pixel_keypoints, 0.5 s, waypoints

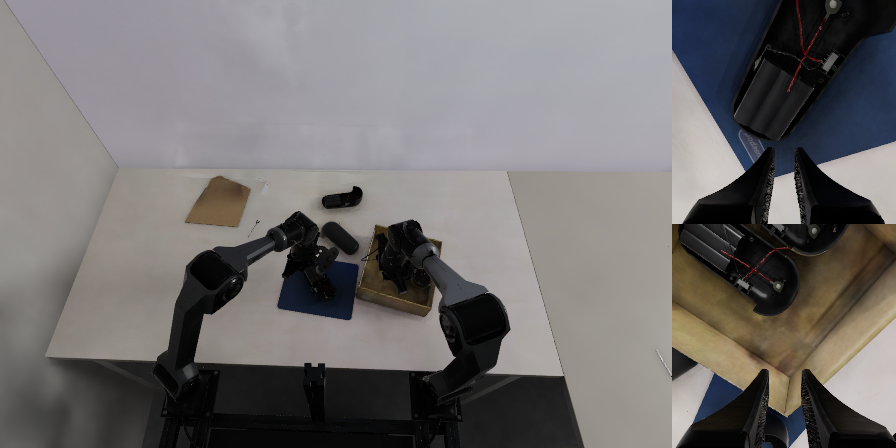R 136 132 1031, -8 47 88, 30 85 -43, 23. L -98 120 1106, -8 52 85, -51 71 -48, 14. Camera 1053, 2 -54 -84

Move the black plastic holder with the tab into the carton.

R524557501514576499525598496 L439498539444538533442521537
